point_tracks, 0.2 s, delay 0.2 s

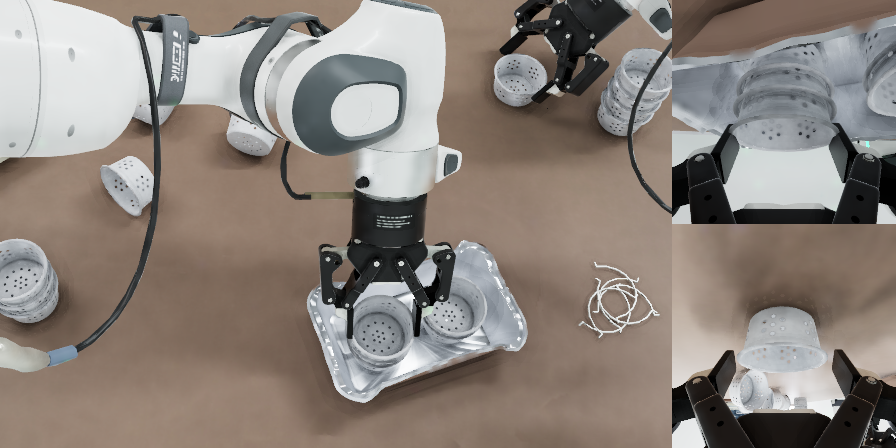R 252 -203 1083, -64 57 52, 38 82 -43, 87. L 50 115 849, -2 92 40, 100 -1 9, 70. Camera 867, 7 -48 -88
0: (587.6, 16.0, 1.021)
1: (499.7, 49.5, 1.107)
2: (537.1, 106.4, 1.060)
10: (388.1, 229.1, 0.802)
11: (423.1, 329.2, 0.853)
12: (341.4, 331.1, 0.845)

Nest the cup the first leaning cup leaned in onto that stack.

0: (587.8, 15.8, 1.021)
1: (499.9, 49.2, 1.106)
2: (537.2, 106.2, 1.060)
10: (388.7, 227.2, 0.801)
11: (404.5, 327.3, 0.852)
12: (359.8, 328.2, 0.848)
